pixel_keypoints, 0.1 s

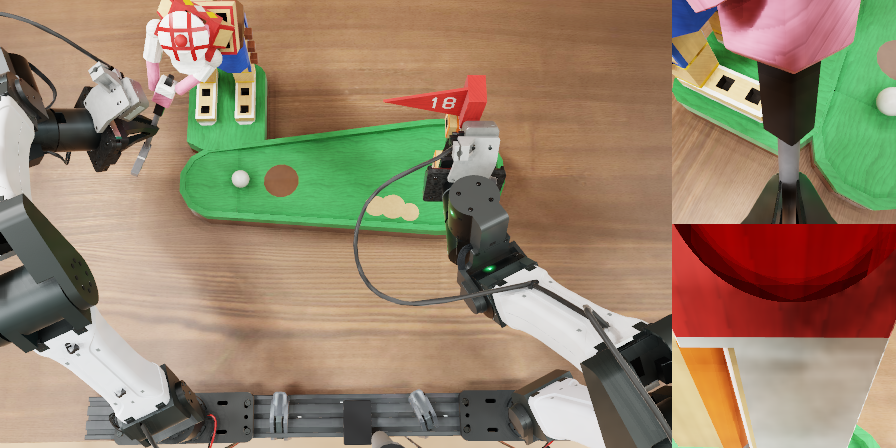R 174 -122 822, 2 -84 54, 100 1 -2, 19. L -278 -142 851, 65 -14 74, 47 85 -25, 8. Camera 907, -1 -28 -96

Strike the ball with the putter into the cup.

R628478503613377505628377505 L228352504312363505307345503
